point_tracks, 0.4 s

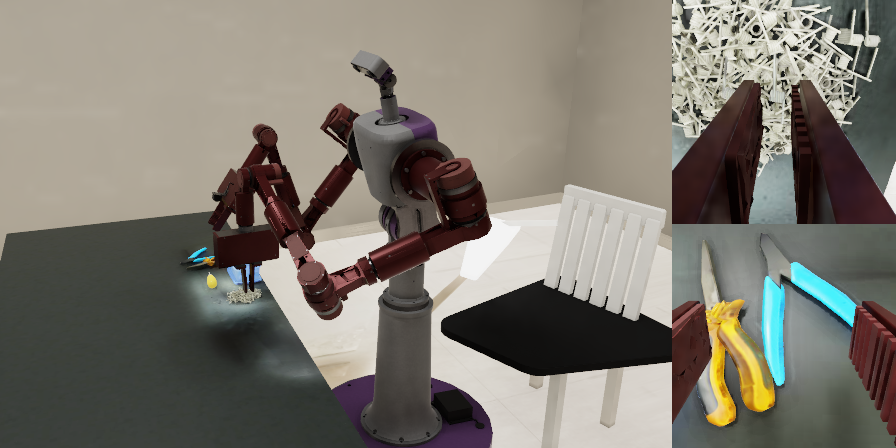R -355 -1 2075, -54 84 8, -37 -32 87, 51. L -230 164 1853, 0 94 34, 91 -14 39, 10. Base. Camera 820, 0 -94 -34
0: (236.8, 189.2, 2.065)
1: (218.1, 227.6, 2.044)
2: (212.8, 219.8, 2.106)
10: (246.5, 244.1, 1.812)
11: (253.8, 285.6, 1.859)
12: (242.9, 287.5, 1.847)
base: (0.000, 0.000, 0.000)

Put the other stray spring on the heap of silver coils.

0: (236.8, 189.2, 2.065)
1: (218.0, 227.5, 2.044)
2: (212.8, 219.9, 2.105)
10: (247.9, 236.3, 1.797)
11: (261.3, 276.0, 1.857)
12: (237.3, 280.3, 1.832)
base: (0.000, 0.000, -0.001)
